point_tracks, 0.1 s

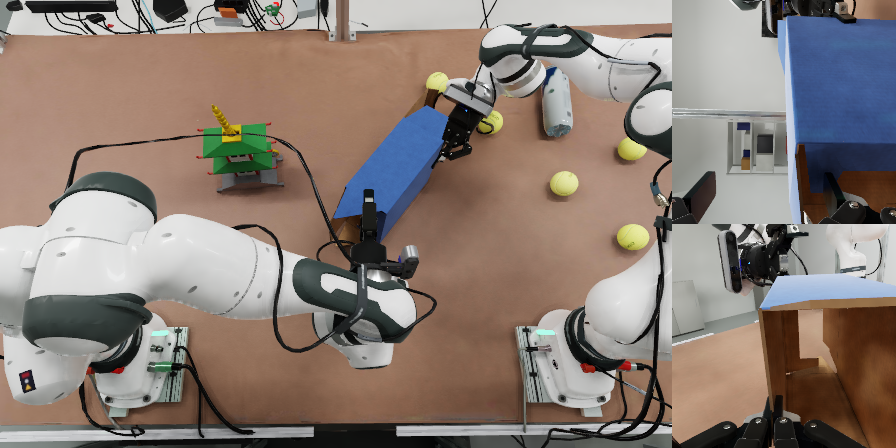R 252 -157 1033, -57 82 -2, -79 -54 29, 4. L 70 -54 880, 2 -91 42, 3 42 91, 89. Camera 1039, -1 -35 -94
0: (459.6, 125.3, 1.036)
1: (437.5, 165.5, 1.030)
2: (429.5, 160.9, 1.037)
10: (368.4, 250.3, 0.830)
11: (367.0, 210.4, 0.929)
12: (368.8, 186.9, 0.830)

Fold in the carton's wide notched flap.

0: (459.6, 125.3, 1.036)
1: (436.8, 165.1, 1.030)
2: (430.2, 161.3, 1.036)
10: (369.9, 245.5, 0.832)
11: (368.5, 207.1, 0.933)
12: (371.4, 182.4, 0.835)
